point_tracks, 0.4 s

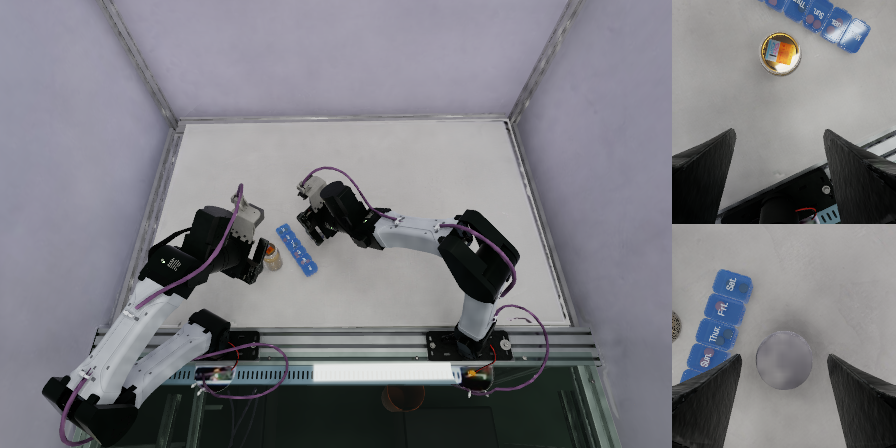R -52 -7 994, -62 -16 77, 63 -69 35, 70. L -204 84 860, 31 -9 95, 88 40 -25, 70. Camera 941, -2 -49 -87
0: (344.9, 229.3, 0.901)
1: (305.4, 233.3, 0.978)
2: (327.1, 210.0, 1.010)
10: (215.8, 271.2, 0.746)
11: (264.0, 268.8, 0.848)
12: (232.2, 252.1, 0.871)

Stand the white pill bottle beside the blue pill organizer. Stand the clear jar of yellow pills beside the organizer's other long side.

0: (365.8, 228.1, 0.808)
1: (320.8, 233.7, 0.886)
2: (344.2, 208.5, 0.919)
10: (215.8, 271.2, 0.746)
11: (264.0, 268.8, 0.848)
12: (232.1, 252.1, 0.871)
